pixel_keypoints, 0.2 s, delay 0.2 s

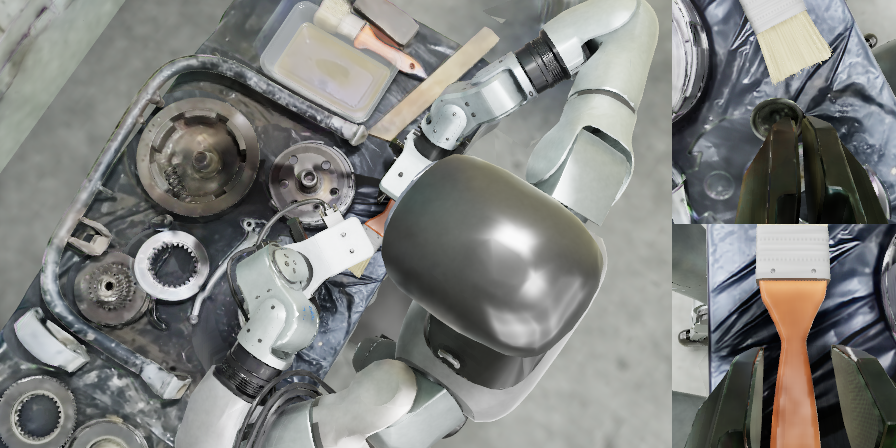R 77 -28 921, -39 63 67, -80 -60 9, 28. L -14 55 853, 33 1 94, 45 88 -17, 3. Camera 930, 0 -16 -99

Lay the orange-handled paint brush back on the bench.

R600378507570485506544458506 L451574500492576500486555500
